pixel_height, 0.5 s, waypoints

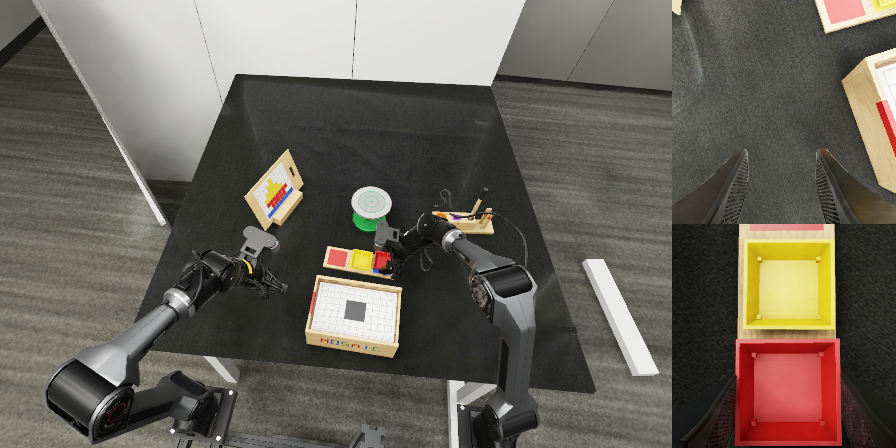R 157 961 538, -42 90 8, 18 0 98, 58. L -151 810 413, 22 88 41, 89 -1 -46, 39. Camera 999, 2 82 57, 100 -2 0

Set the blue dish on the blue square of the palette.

R384263031499501500460 L265275189500500500501
